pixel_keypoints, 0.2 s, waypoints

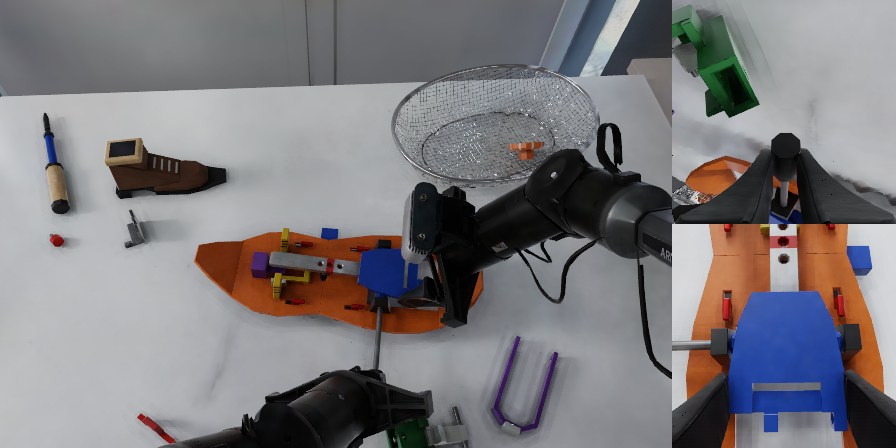R 90 58 661, -56 38 74, 12 -85 52, 66. L 36 175 592, 39 3 92, -91 12 39, 16. Camera 643, 0 -56 -83

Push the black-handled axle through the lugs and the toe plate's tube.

R644528496567612506568562476 L494807488525749488543748499
